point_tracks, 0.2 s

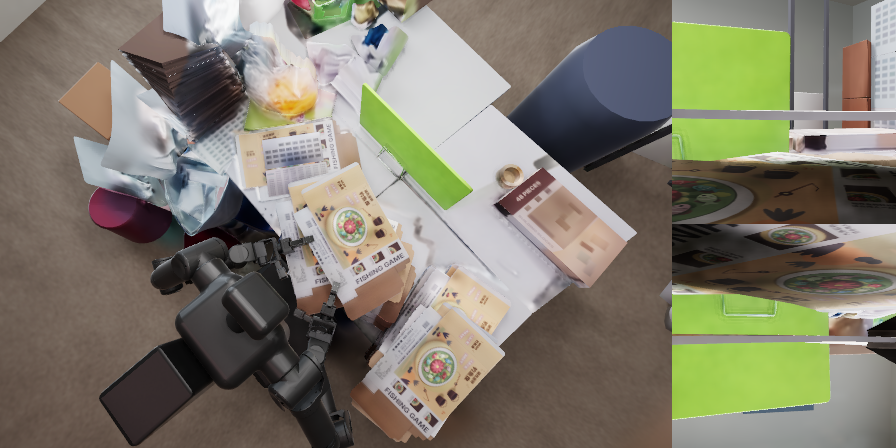R 0 249 1314, 31 -93 18, 0 -19 -98, 8. L -107 64 1350, 96 -28 6, -1 20 98, 4. Camera 1484, 0 -19 -98
0: (326.4, 315.5, 1.293)
1: (336.0, 286.1, 1.328)
2: (335.9, 286.1, 1.300)
10: (281.9, 247.8, 1.342)
11: (310.3, 240.0, 1.362)
12: (309.9, 239.1, 1.338)

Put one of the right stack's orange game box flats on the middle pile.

0: (326.2, 315.9, 1.292)
1: (335.8, 286.5, 1.336)
2: (335.8, 286.5, 1.291)
10: (281.9, 247.4, 1.342)
11: (310.3, 239.4, 1.359)
12: (309.9, 238.6, 1.340)
